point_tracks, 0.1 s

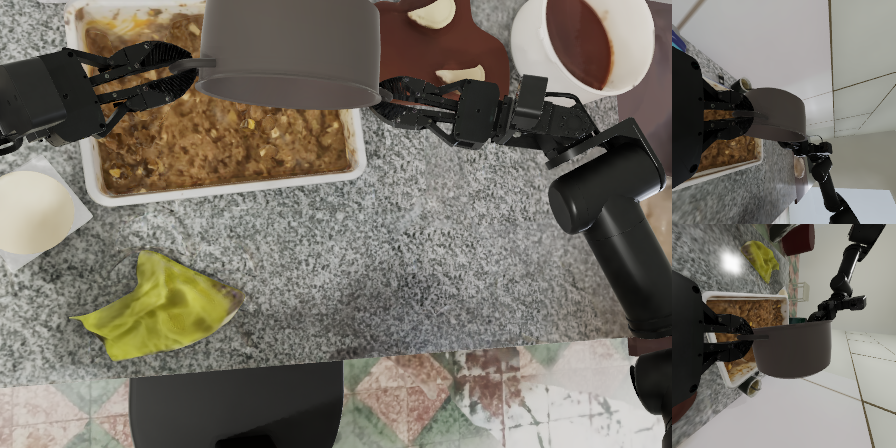R 56 -171 722, -97 -21 12, 21 -98 2, 10. L -172 -173 586, 72 -41 56, 31 91 27, 10. Camera 852, 31 -10 -95
0: (465.5, 114.5, 0.708)
1: (375.1, 109.1, 0.722)
2: (379.7, 87.6, 0.723)
10: (71.9, 97.5, 0.519)
11: (185.4, 80.7, 0.590)
12: (175.0, 54.2, 0.582)

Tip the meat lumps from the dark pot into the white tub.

0: (477.3, 114.8, 0.690)
1: (384.6, 113.4, 0.707)
2: (386.6, 99.6, 0.711)
10: (74.3, 89.6, 0.497)
11: (190.1, 78.9, 0.574)
12: (183.0, 61.1, 0.572)
